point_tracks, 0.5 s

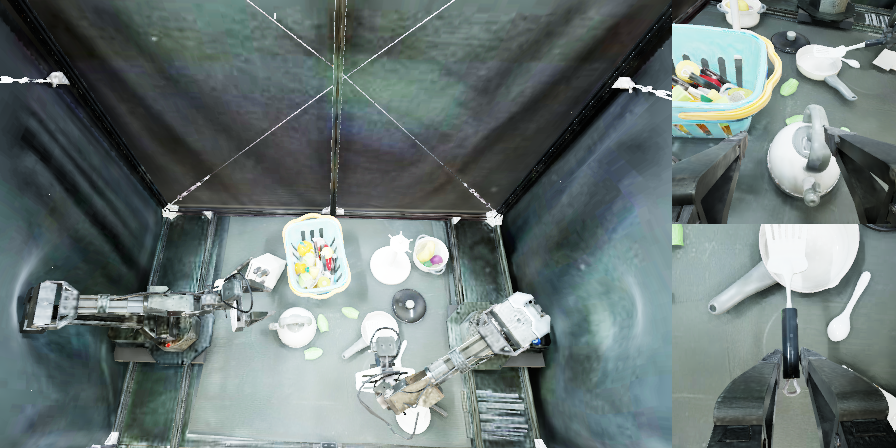R 119 400 1058, -5 3 100, 100 -4 5, 12. L -187 221 1079, 90 4 43, 21 83 -52, 59. Camera 1244, 2 -45 -90
0: (386.7, 384.4, 0.938)
1: (373.0, 367.8, 1.057)
2: (384.5, 367.2, 1.058)
10: (226.9, 303.8, 1.028)
11: (271.9, 314.8, 1.058)
12: (268.5, 288.8, 1.100)

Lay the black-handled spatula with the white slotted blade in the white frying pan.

0: (390.4, 379.6, 0.953)
1: (379.6, 365.0, 1.072)
2: (386.6, 364.6, 1.073)
